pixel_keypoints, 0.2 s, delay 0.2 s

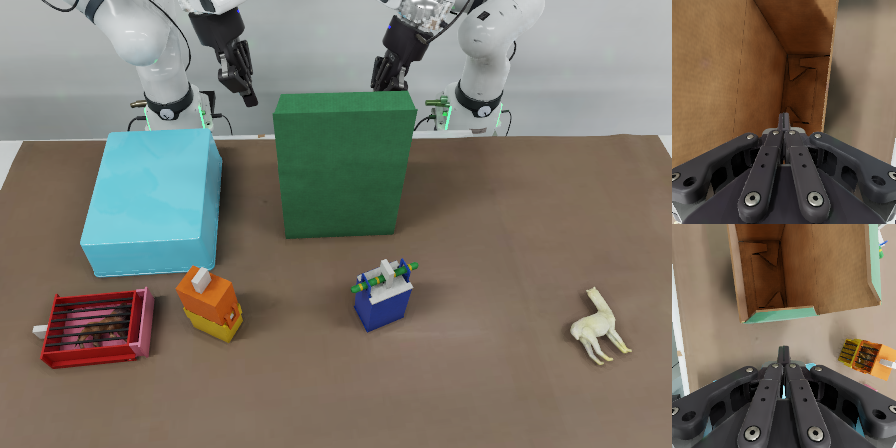R -149 -215 862, 25 71 66, -4 69 -72, 1. L 69 -206 910, -37 76 53, -17 -62 76, 0. Camera 889, 2 -59 -81

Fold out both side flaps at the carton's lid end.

R421218521450312509449318513 L566238502537328501540334501
